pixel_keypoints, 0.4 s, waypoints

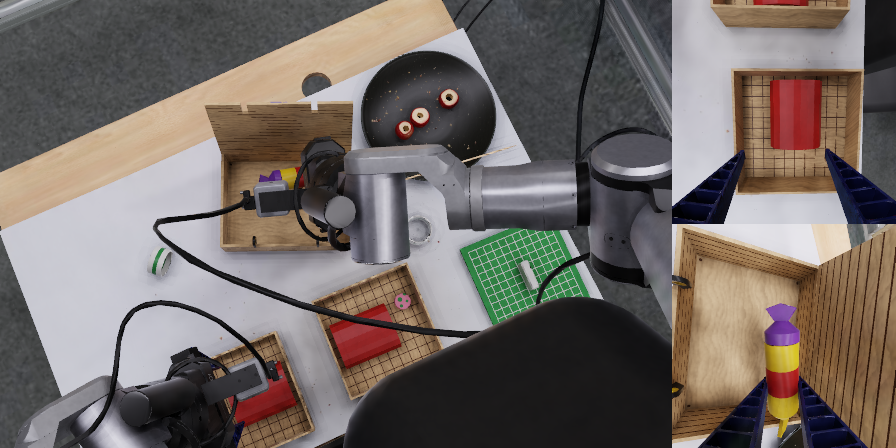R -39 -69 1073, -36 -13 92, -13 -97 -19, 30. L -147 236 1024, 31 5 95, 40 90 -18, 81. Camera 1129, 0 -17 -99

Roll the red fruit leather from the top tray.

R490432537474449536474411542 L358796508416822507389713505
